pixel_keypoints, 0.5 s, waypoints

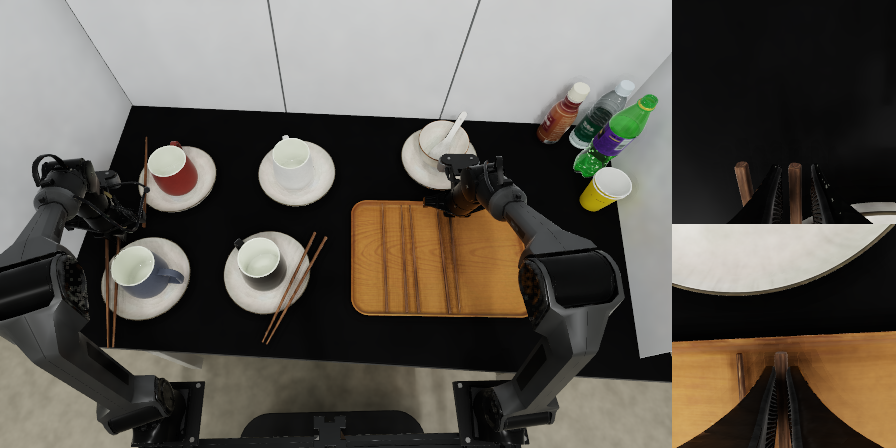R 255 -32 916, 1 19 98, 100 2 -2, 5. L -465 25 877, -10 48 87, 98 -11 17, 16. Camera 832, 0 -44 -90

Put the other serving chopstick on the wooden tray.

R629458500606479500621479500 L262474499290517498280518501
